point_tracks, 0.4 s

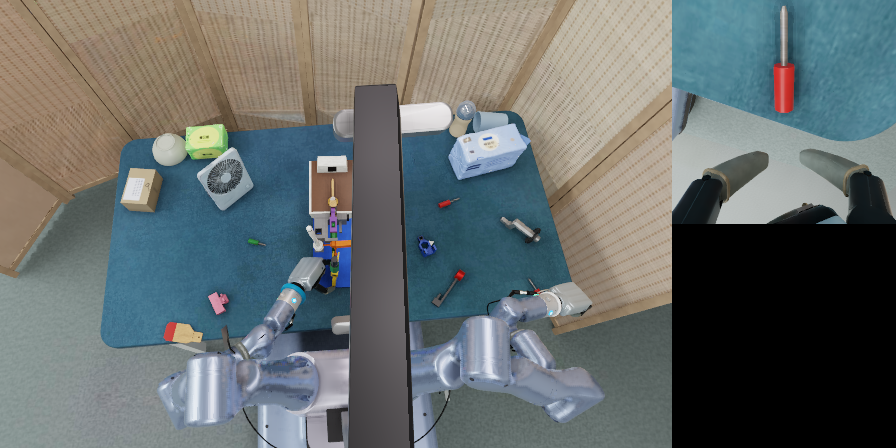R 617 227 1207, 6 49 87, 89 -42 17, 22, tips 3 76 130, 5 122 137, -7 87 84, -25 86 81, -44 91 80. L -7 165 1251, 70 37 61, 15 -91 39, 34, tips -1 65 136, 1 123 144, 11 83 87, 29 84 82, 48 90 80. Camera 1253, -1 -37 -93
0: (572.0, 289.3, 1.103)
1: (548.1, 307.5, 1.204)
2: (560.0, 300.9, 1.211)
3: (0.003, 0.076, 0.130)
4: (0.005, 0.122, 0.137)
5: (-0.007, 0.087, 0.084)
6: (-0.025, 0.086, 0.081)
7: (-0.044, 0.091, 0.080)
10: (303.0, 267.8, 1.178)
11: (335.0, 271.6, 1.262)
12: (332.2, 289.4, 1.241)
13: (-0.001, 0.065, 0.136)
14: (0.001, 0.123, 0.144)
15: (0.011, 0.083, 0.087)
16: (0.029, 0.084, 0.082)
17: (0.048, 0.090, 0.080)

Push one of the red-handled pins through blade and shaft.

0: (571.9, 289.2, 1.103)
1: (547.6, 307.8, 1.204)
2: (560.5, 300.6, 1.211)
10: (302.7, 267.1, 1.175)
11: (333.7, 275.9, 1.254)
12: (332.6, 282.6, 1.246)
14: (0.001, 0.122, 0.144)
